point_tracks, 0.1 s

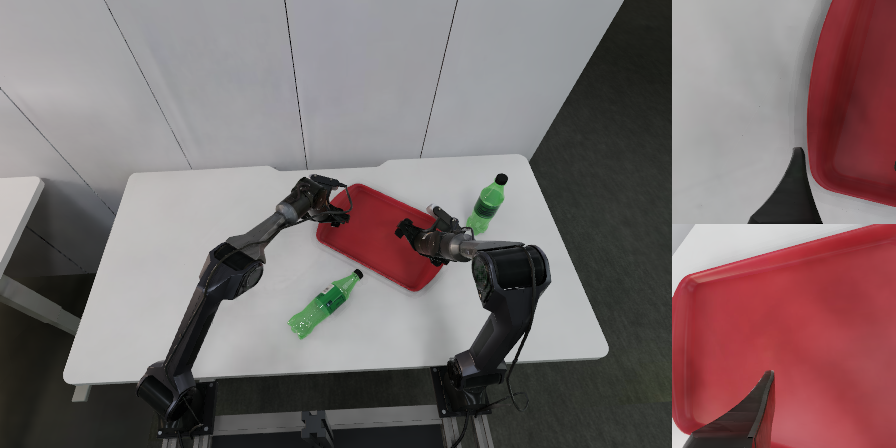R 223 49 1046, -10 1 99, 79 61 8, 99. L -34 -15 1100, 11 26 96, 95 24 -18, 66. Camera 987, -2 -55 -84
0: (430.8, 243.3, 0.927)
1: (399.3, 228.4, 1.042)
2: (431.8, 254.2, 1.051)
10: (317.8, 206.5, 0.985)
11: (338.3, 222.5, 1.093)
12: (310.6, 215.5, 1.108)

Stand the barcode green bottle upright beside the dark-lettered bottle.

0: (419.2, 242.6, 0.923)
1: (387.0, 231.3, 1.038)
2: (418.4, 259.4, 1.044)
10: (316.0, 203.6, 0.981)
11: (336.4, 219.4, 1.089)
12: (308.8, 212.6, 1.104)
